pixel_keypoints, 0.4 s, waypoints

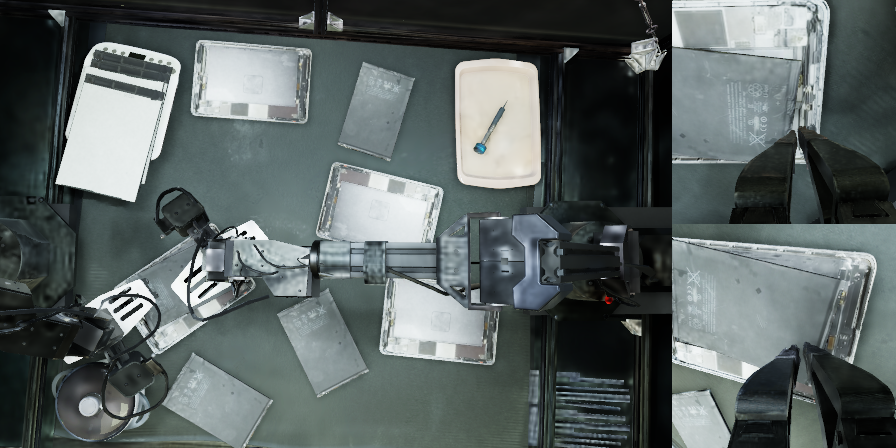R -200 73 788, -39 11 91, 70 -61 37, 2. L -335 135 784, -3 6 100, -81 58 -6, 0. Camera 840, 6 -7 -100

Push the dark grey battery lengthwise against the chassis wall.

R396539518378548517387539515 L266639512295633510305623510
